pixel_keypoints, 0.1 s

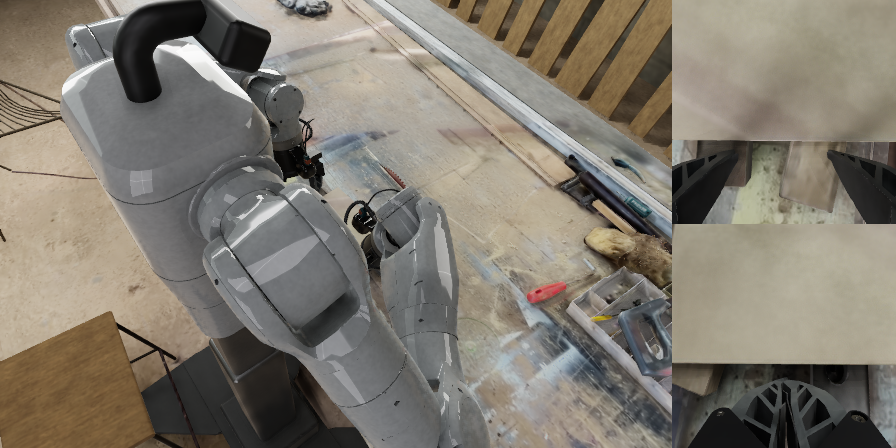R 60 87 956, -25 33 91, 77 -50 39, 0. L -80 -51 1053, 15 75 65, -77 50 -39, 70. Camera 840, 1 -61 -79

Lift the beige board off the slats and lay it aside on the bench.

R549539500525567500533559500 L454401500450480501480454499
